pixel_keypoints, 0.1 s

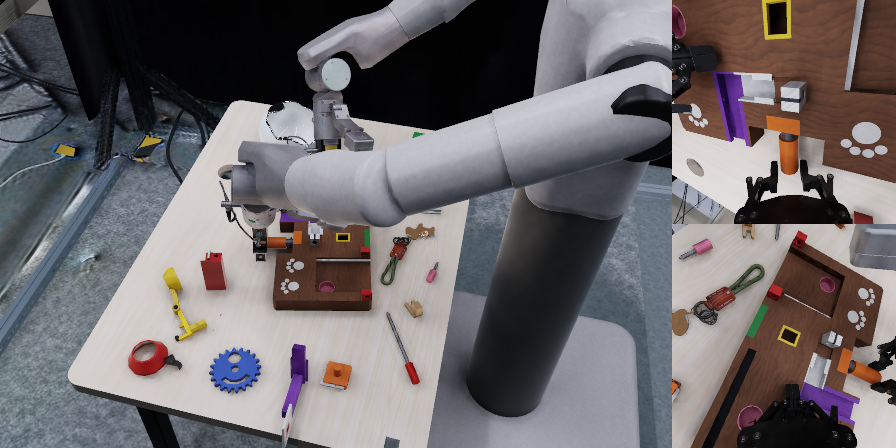R -12 -32 1333, 2 98 19, -90 10 -43, 0. L -141 31 1295, -7 36 93, -1 93 -36, 27. Camera 984, 0 -69 -72

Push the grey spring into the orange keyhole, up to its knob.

R493385501500475503489477501 L424491501426540502427510500
